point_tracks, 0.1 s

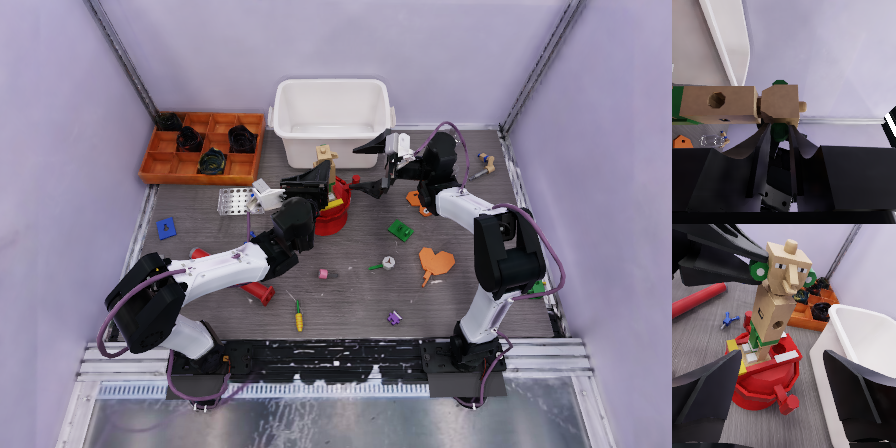R 49 -134 909, -100 -9 1, 9 -98 19, 86. L -29 -125 852, 4 -87 49, -2 -49 -87, 18. Camera 968, 0 -49 -87
0: (406.2, 172.7, 0.908)
1: (354.5, 189.2, 0.899)
2: (358.1, 147.4, 0.920)
10: (319.8, 214.4, 0.793)
11: (322.9, 163.2, 0.835)
12: (323.6, 173.6, 0.868)

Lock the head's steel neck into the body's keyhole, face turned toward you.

10: (306.3, 212.8, 0.795)
11: (321.5, 165.8, 0.844)
12: (321.8, 172.0, 0.863)
